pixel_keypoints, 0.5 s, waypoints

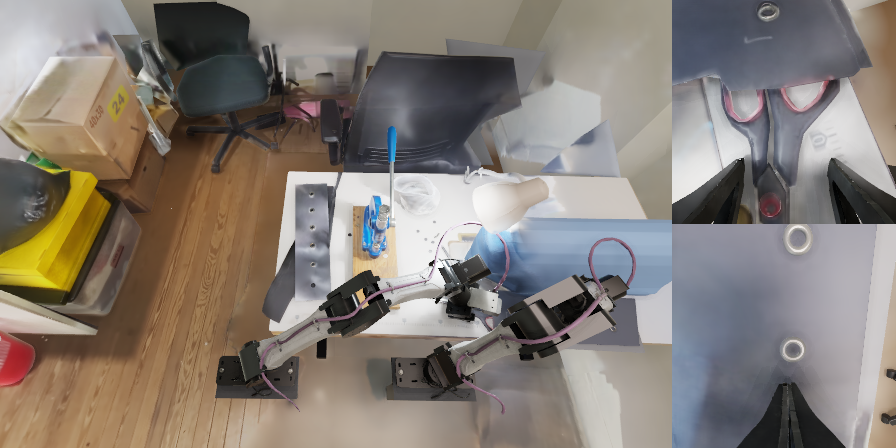R 610 269 946, 26 49 83, -4 87 -50, 0. L 383 245 972, 57 58 59, -33 81 -47, 55. Camera 984, -1 -48 -88

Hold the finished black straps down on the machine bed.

R730628509716639509718650510 L619600508632644511635611507
